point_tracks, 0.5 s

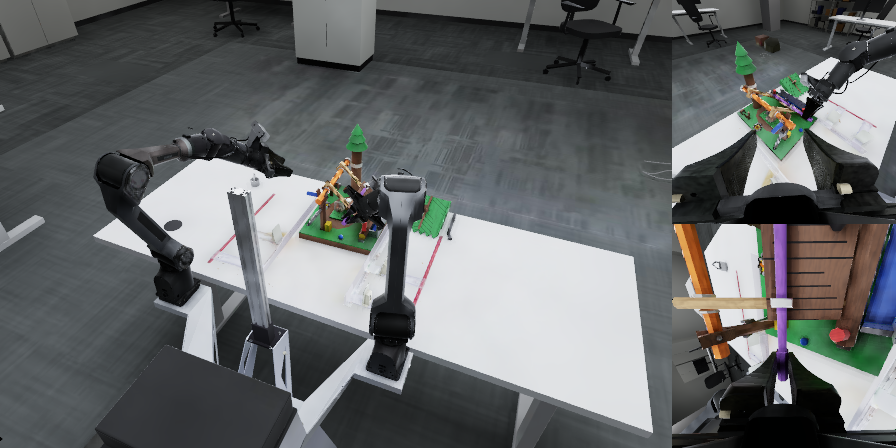R 36 -19 1332, -65 40 65, 66 71 23, 13. L -148 -163 1247, 78 18 60, 42 57 -71, 60. Camera 926, -1 -78 -62
0: (376.4, 200.5, 1.255)
1: (344.4, 213.7, 1.328)
2: (351.7, 221.7, 1.336)
10: (245.2, 154.4, 1.175)
11: (288.4, 173.0, 1.219)
12: (279.0, 159.6, 1.275)

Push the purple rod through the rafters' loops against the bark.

0: (378.7, 196.0, 1.271)
1: (348.6, 210.9, 1.346)
2: (352.9, 215.5, 1.351)
10: (245.2, 154.4, 1.175)
11: (288.5, 173.0, 1.219)
12: (279.0, 159.6, 1.275)
